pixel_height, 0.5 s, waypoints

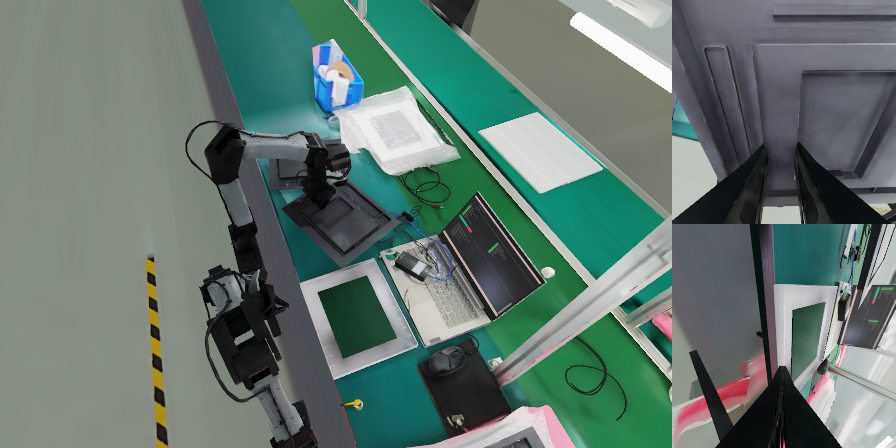R -151 998 451, 69 68 25, 63 -74 24, 0. L -61 968 794, 1 100 1, 66 0 -75, 30. Camera 1075, -1 81 59, 100 1 0

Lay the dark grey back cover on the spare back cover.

R284306077 L295172094498433502470
